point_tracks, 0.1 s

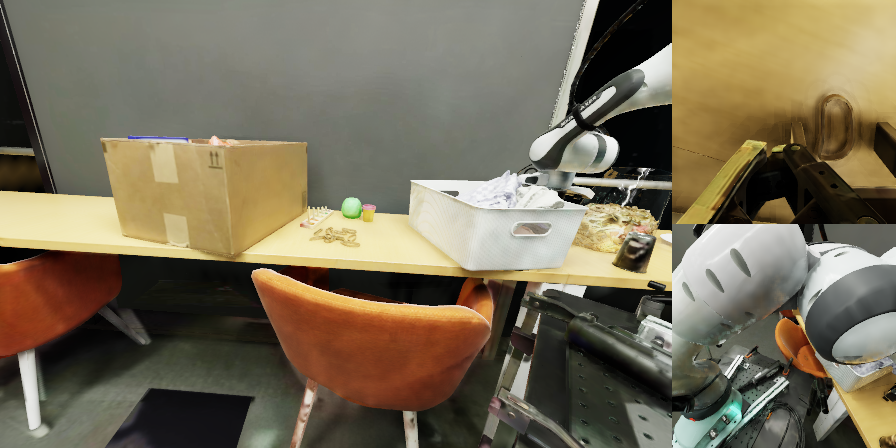R 629 51 844, -7 95 29, 30 30 -90, 53. Camera 292, 5 -95 -31
0: (546.5, 202.9, 0.809)
1: (524.1, 236.0, 0.877)
2: (546.7, 244.3, 0.811)

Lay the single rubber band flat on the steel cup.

0: (546.3, 203.4, 0.811)
1: (524.1, 236.1, 0.882)
2: (546.8, 244.6, 0.815)
